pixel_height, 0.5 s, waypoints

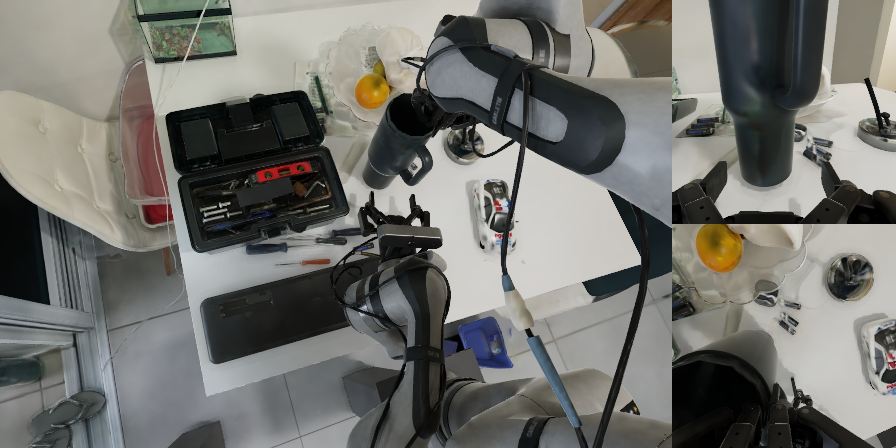R 277 628 395, 0 100 -2, 98 0 -22, 7. L 247 805 334, 1 23 97, 100 0 -2, 89. Camera 872, 14 94 30, 99 -15 0

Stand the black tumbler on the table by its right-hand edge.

R438117275502500500493 L391194067500500500500
